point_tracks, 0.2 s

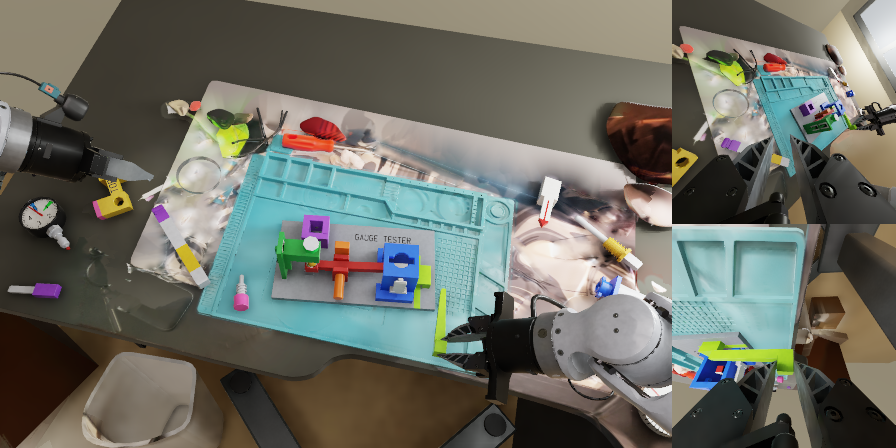R 153 174 739, -67 21 71, -21 87 -46, 18. L -273 -63 744, 68 20 71, 67 21 -71, 19. Camera 790, 0 -48 -88
0: (525.0, 343.8, 0.654)
1: (447.0, 335.2, 0.748)
2: (443.9, 361.5, 0.731)
10: (51.6, 154.3, 0.659)
11: (147.9, 181.2, 0.730)
12: (136.3, 177.0, 0.758)

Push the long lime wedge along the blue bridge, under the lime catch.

0: (516.2, 337.7, 0.660)
1: (438.0, 338.1, 0.747)
2: (437.0, 352.1, 0.738)
10: (51.4, 154.3, 0.659)
11: (147.8, 181.2, 0.730)
12: (136.3, 177.0, 0.758)
